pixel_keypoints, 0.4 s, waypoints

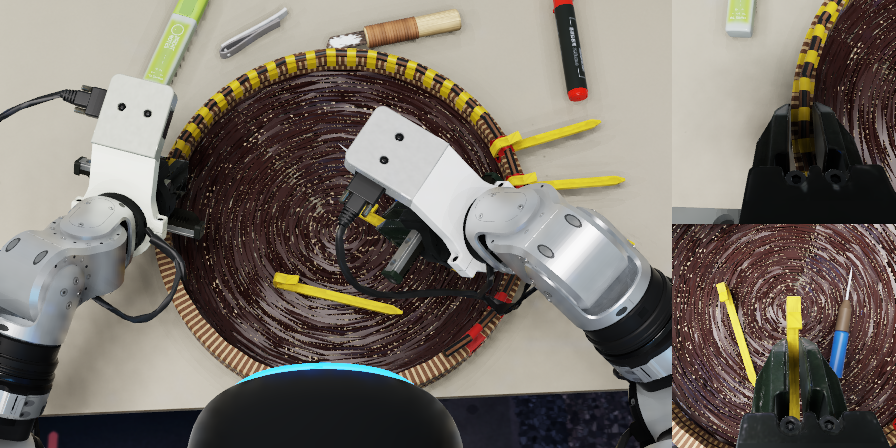R 43 0 830, -54 -3 84, 53 -79 31, 7. L -142 -50 897, 20 -42 89, 97 24 -10, 14. Camera 864, -1 -36 -93

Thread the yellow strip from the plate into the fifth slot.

R659542546555539541567511538 L284501500347418501326411499
